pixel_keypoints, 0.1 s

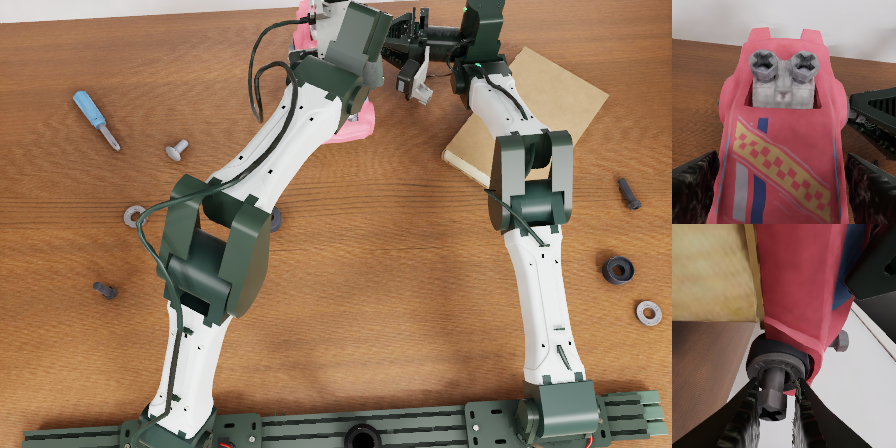R 61 -308 943, -99 -8 7, -4 -35 -94, 26. L -5 -254 877, -10 -44 89, 99 -16 3, 86. Camera 886, -1 -33 -94

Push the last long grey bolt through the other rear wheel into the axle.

R606234502535241498535216503 L505285506526257507467269506
